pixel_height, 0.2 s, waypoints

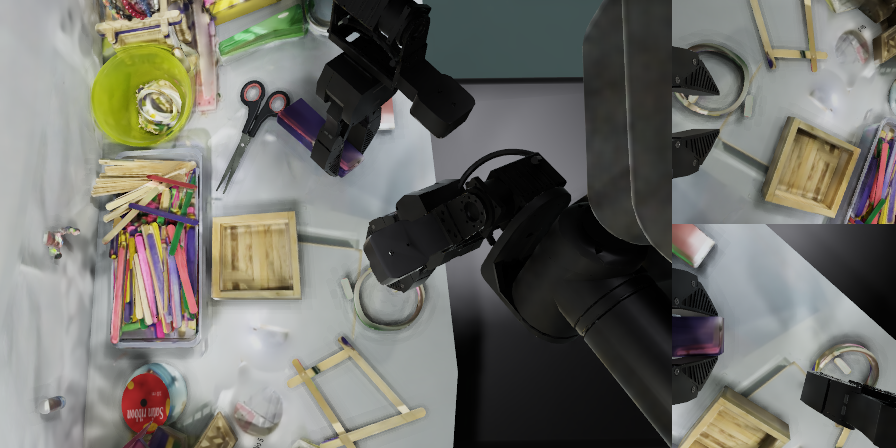R 8 883 261, -13 95 -30, -71 -30 -64, 37. L 59 870 125, -34 93 -14, -43 -2 90, 33. Camera 946, 0 98 19, 100 0 0

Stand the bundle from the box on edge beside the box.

R358169073481473513463 L369257105520517488513
